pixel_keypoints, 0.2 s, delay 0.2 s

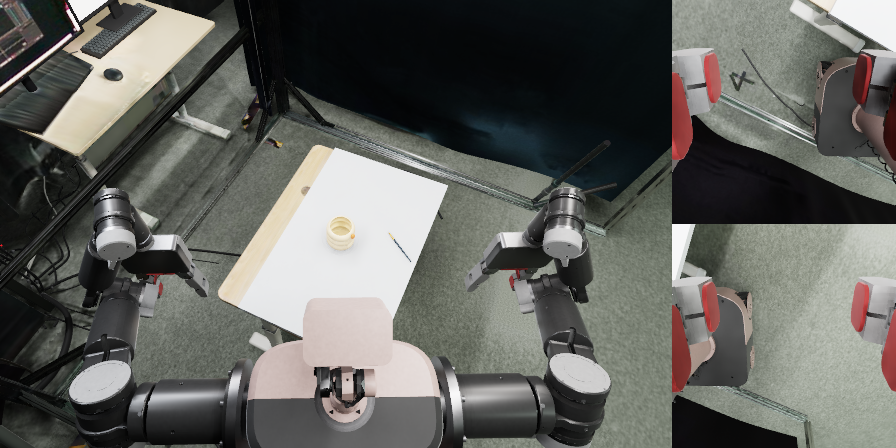R 430 167 1128, -1 51 86, 100 0 1, 106. L -419 181 1109, -1 54 84, 100 1 1, 106. Camera 1324, 1 -54 -84

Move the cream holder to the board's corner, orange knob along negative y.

R659559513622584513664582515 L333570501
